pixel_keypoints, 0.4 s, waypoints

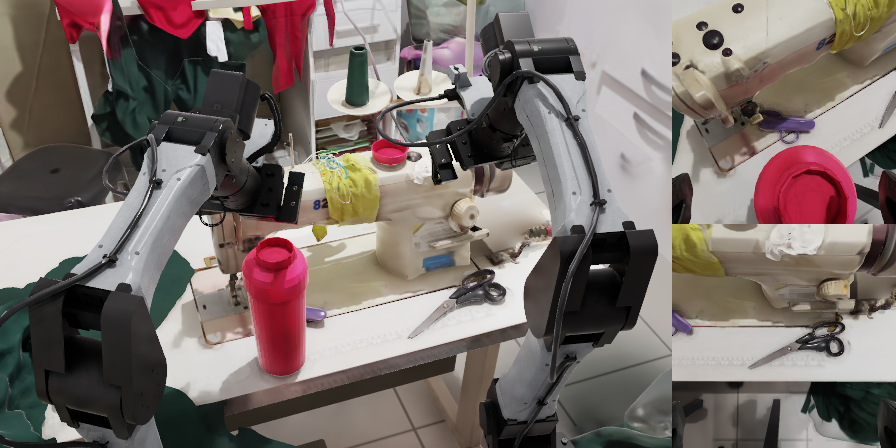R 182 -75 1009, -17 39 91, 94 -21 26, 98. L -104 -24 992, 17 25 95, 98 9 -19, 98. Camera 888, 0 -78 -63

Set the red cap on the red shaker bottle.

L436401537505442528426424537
